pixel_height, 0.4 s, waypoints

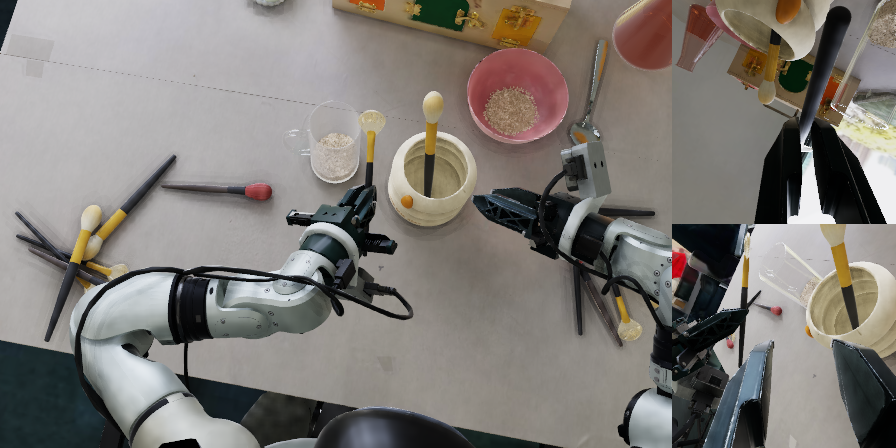R 169 727 218, -76 43 49, 61 72 32, 34. L 34 747 231, 42 50 76, -88 43 20, 7. Camera 908, 0 97 25, 100 0 0

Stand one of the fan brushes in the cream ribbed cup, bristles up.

R494199186498499504501 L414213157513522492493
